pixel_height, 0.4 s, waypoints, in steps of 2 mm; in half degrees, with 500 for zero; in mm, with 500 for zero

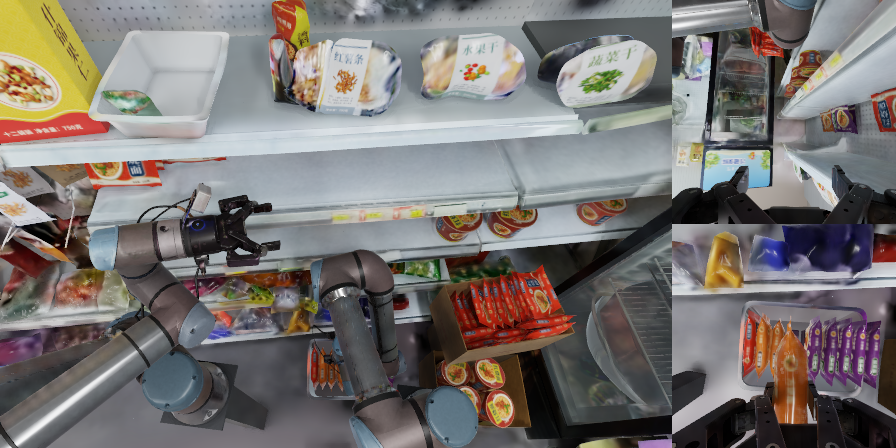R 59 1559 301, 0 100 0, 100 0 8, 38. L -104 627 383, 95 14 27, -27 0 96, 87. Camera 2042, 2 85 52, 100 -3 0

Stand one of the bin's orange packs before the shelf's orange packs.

R337344343503448501462
